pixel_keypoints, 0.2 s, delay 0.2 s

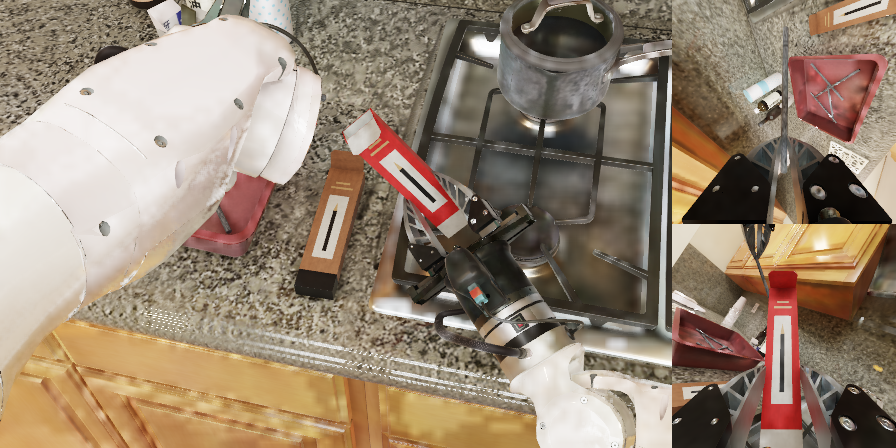R 96 -33 894, -49 -78 38, 75 -60 -28, 37. L -127 -159 793, -21 -28 94, -35 92 19, 6. Camera 839, -7 -60 -79

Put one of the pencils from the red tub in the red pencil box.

R652590500574472498605434502 L389239441384223448397197449
